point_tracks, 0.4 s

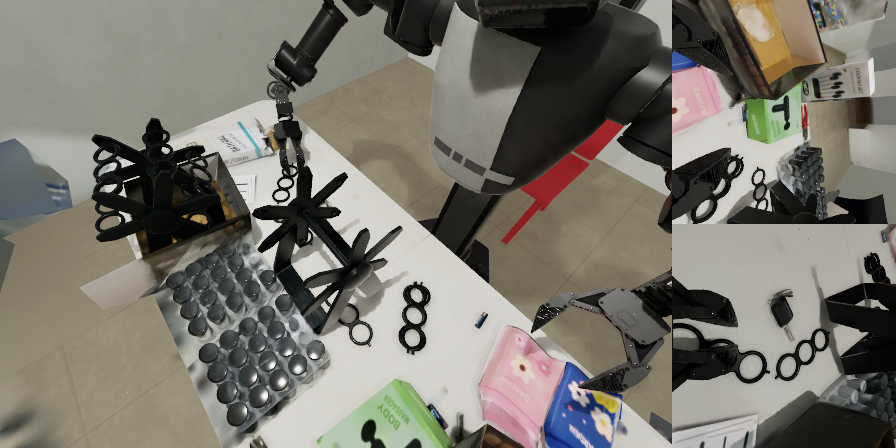R -141 -173 1015, 13 95 29, -98 17 -14, 23. L 366 234 516, -73 64 25, -45 -72 53, 92. Camera 786, 0 -57 -82
0: (288.1, 135.7, 0.981)
1: (300.6, 171.6, 1.018)
2: (287.8, 173.5, 1.012)
10: (617.2, 321.8, 0.486)
11: (524.2, 331.1, 0.546)
12: (578.6, 394.3, 0.486)

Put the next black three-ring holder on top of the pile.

0: (286.2, 135.2, 0.987)
1: (299.0, 170.9, 1.021)
2: (286.0, 172.9, 1.016)
